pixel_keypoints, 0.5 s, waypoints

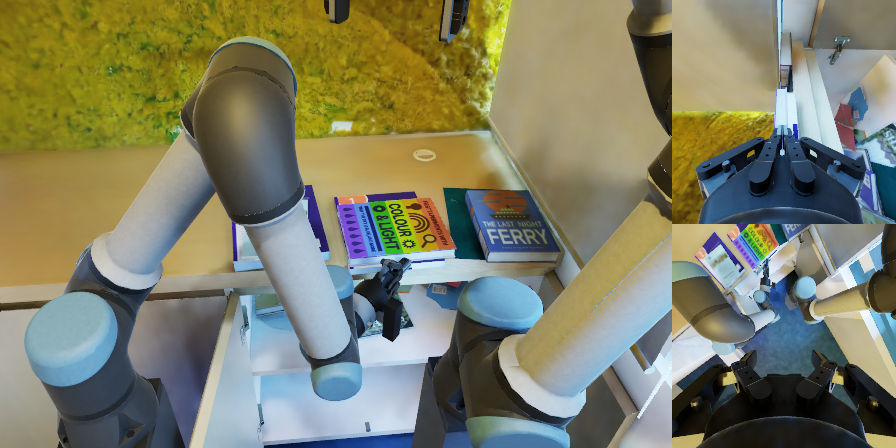R 43 -156 398, 0 79 61, 87 30 -39, 85. L 144 90 1109, 61 -49 62, 0 79 61, 1. Camera 1183, 0 -79 -61

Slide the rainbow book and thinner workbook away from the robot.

R568065496497182497621212498 L533606508564563506565555510
